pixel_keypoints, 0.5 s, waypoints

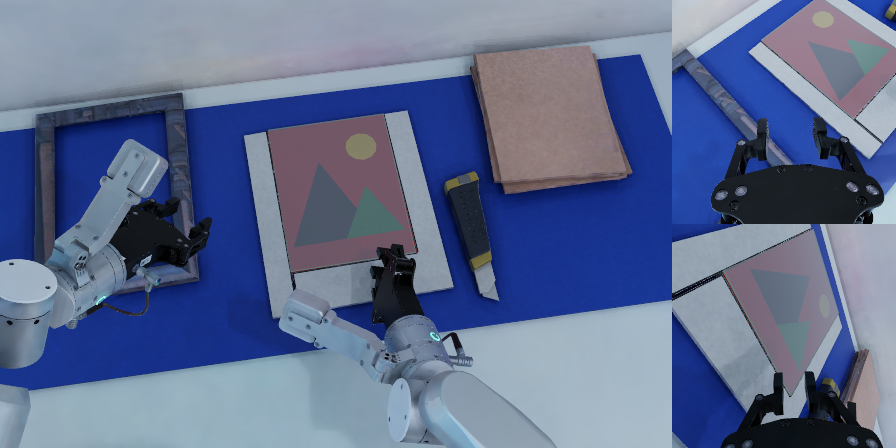R 56 50 1052, -17 -51 85, 25 -85 -46, 20. L -170 -6 994, 44 -34 83, 84 48 -25, 39. Camera 1013, 0 -46 -89

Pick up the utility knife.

R610636496566566494598524499 L281552500373512499327471500
